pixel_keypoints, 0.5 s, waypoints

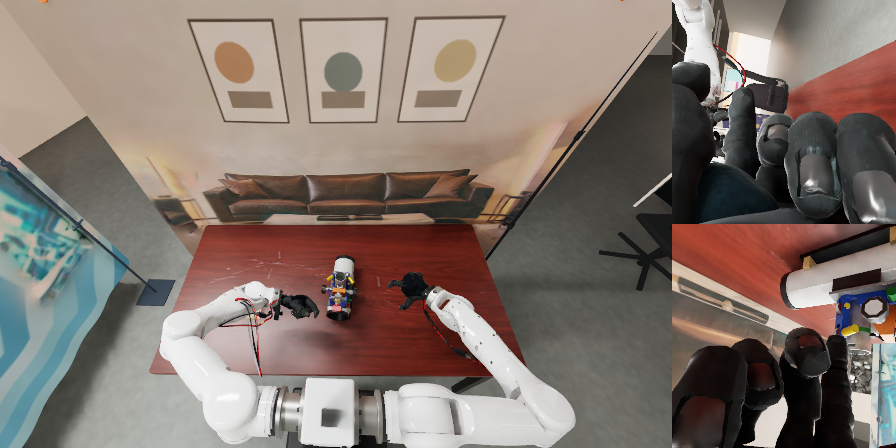R 251 285 1098, -38 67 63, 31 74 -60, 73, tips -77 -109 163, -51 -199 171, -30 -151 102, -14 -149 95, -2 -130 70. L -89 345 1048, 62 21 -76, 71 25 65, 22, tips -23 140 199, -8 160 188, -1 133 118, 2 131 100, 14 126 83. Camera 1282, -2 -63 -77

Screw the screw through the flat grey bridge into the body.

R580583500557590503569626497i501501500l500500500 L456636508484634550477632537t501500500i500499500r500500500l500500500
